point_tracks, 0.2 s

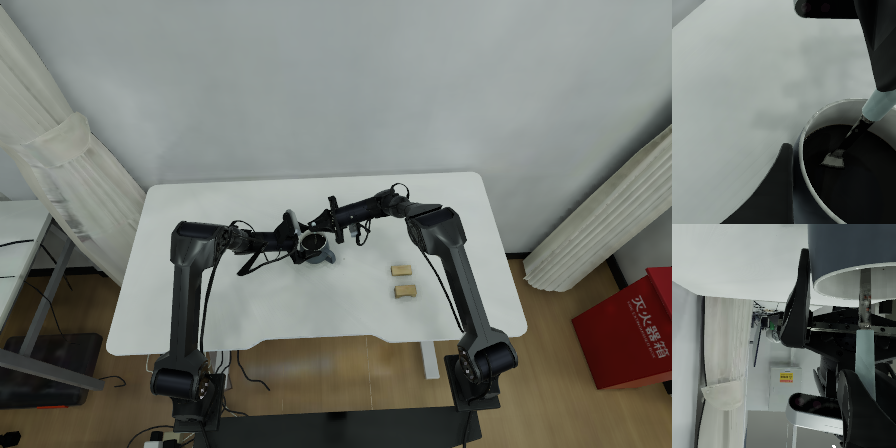R -65 8 1086, -92 30 25, 16 87 -46, 11. L -71 52 1141, 83 2 55, 33 79 -52, 84. Camera 1079, -1 -52 -85
0: (352.4, 214.0, 1.056)
1: (312.9, 222.1, 1.093)
2: (314.3, 231.4, 1.079)
10: (275.9, 241.4, 1.075)
11: (317.6, 255.3, 1.114)
12: (307.5, 227.4, 1.168)

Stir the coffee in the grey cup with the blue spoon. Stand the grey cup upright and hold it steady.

0: (348.0, 218.2, 1.057)
1: (309.0, 228.8, 1.090)
2: (310.2, 235.0, 1.082)
10: (275.9, 241.4, 1.074)
11: (316.9, 253.4, 1.118)
12: (308.1, 229.2, 1.164)
